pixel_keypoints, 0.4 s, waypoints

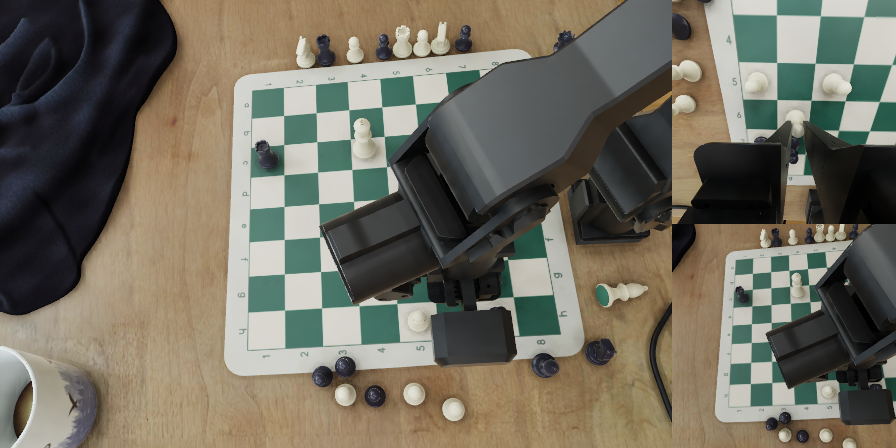R 112 46 529, 11 34 93, -4 -94 35, 9. Camera 563, -10 -34 -93

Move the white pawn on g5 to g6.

R634514514620589514618560508
